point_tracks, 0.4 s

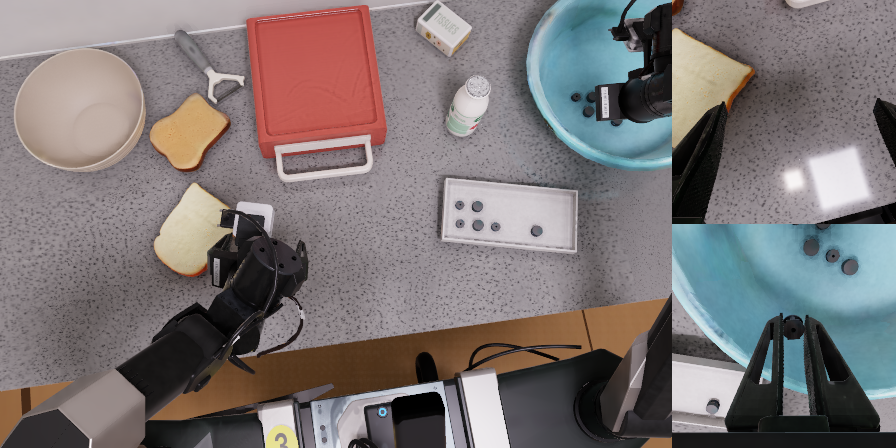R 394 -166 910, -2 -5 100, 100 -7 2, 12. L -96 29 857, 7 -46 89, 99 11 -2, 94. Camera 987, 0 -22 -98
0: (656.7, 95.1, 0.791)
1: (601.5, 108.3, 0.910)
2: (623.6, 106.7, 0.911)
10: (246.9, 295.2, 0.751)
11: (306.6, 250.1, 0.856)
12: (222.2, 240.9, 0.859)

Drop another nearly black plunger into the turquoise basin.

0: (663.3, 78.2, 0.842)
1: (612.7, 94.0, 0.962)
2: (629.1, 93.0, 0.963)
10: (247.0, 295.2, 0.751)
11: (306.9, 250.2, 0.856)
12: (222.0, 240.9, 0.859)
